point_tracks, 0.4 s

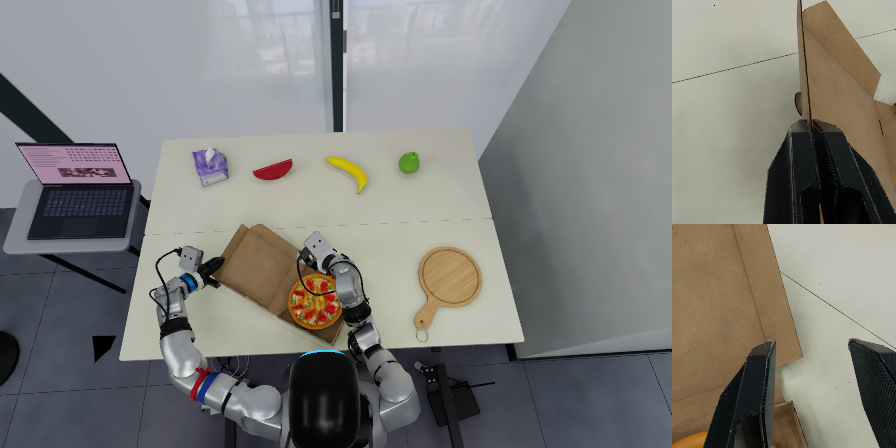R -82 66 997, -63 -34 70, 69 -66 30, 36. L -316 99 980, 49 -44 76, 87 26 -41, 2. Camera 1062, -2 -43 -90
0: (333.5, 265.5, 0.913)
1: (299.3, 254.5, 0.989)
2: (313.7, 240.8, 1.006)
10: (185.5, 284.6, 0.889)
11: (223.8, 261.1, 0.975)
12: (217.9, 258.7, 0.984)

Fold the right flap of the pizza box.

0: (333.6, 265.5, 0.913)
1: (299.3, 254.5, 0.989)
2: (313.7, 240.8, 1.006)
10: (187.1, 284.5, 0.889)
11: (225.0, 260.6, 0.975)
12: (219.6, 258.4, 0.983)
